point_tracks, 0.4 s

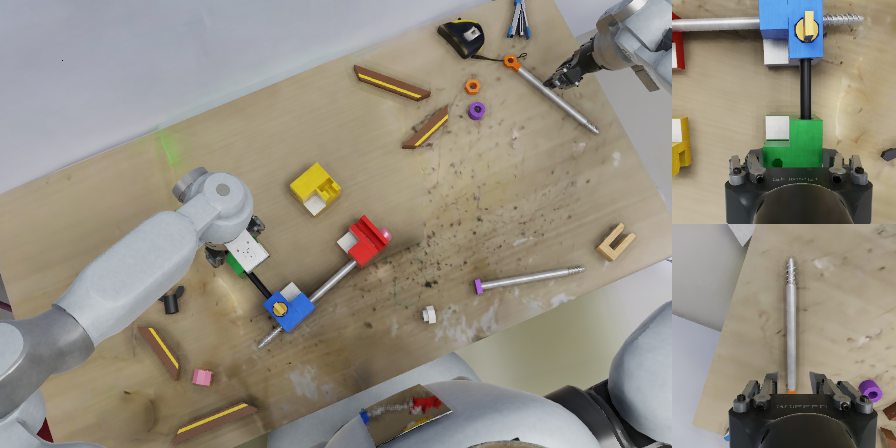R 407 -274 1262, -19 4 98, -70 70 -16, 37. L -173 43 1220, -1 22 98, -76 63 -15, 66. Camera 1239, 0 -22 -98
0: (590.1, 59.3, 1.145)
1: (564.2, 66.8, 1.267)
2: (544.3, 87.3, 1.258)
10: (230.5, 234.6, 1.103)
11: (221.3, 263.4, 1.214)
12: (258.7, 233.0, 1.226)

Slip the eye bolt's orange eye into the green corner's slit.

0: (589.5, 57.4, 1.144)
1: (563.7, 64.9, 1.267)
2: (543.5, 85.8, 1.257)
10: (231.3, 234.2, 1.103)
11: (231.0, 255.8, 1.217)
12: (250.6, 239.8, 1.224)
